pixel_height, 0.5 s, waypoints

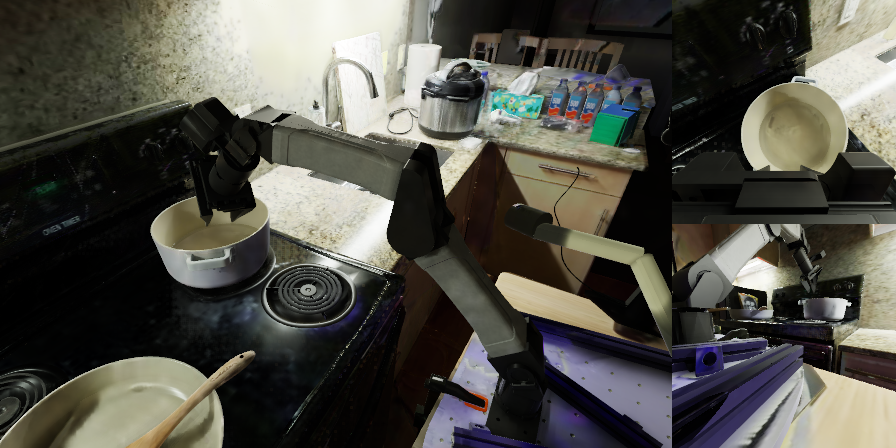R -218 402 622, -47 70 54, 84 15 52, 46. Camera 629, 0 55 83, 100 0 0

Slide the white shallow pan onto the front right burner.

R166276210491428499499
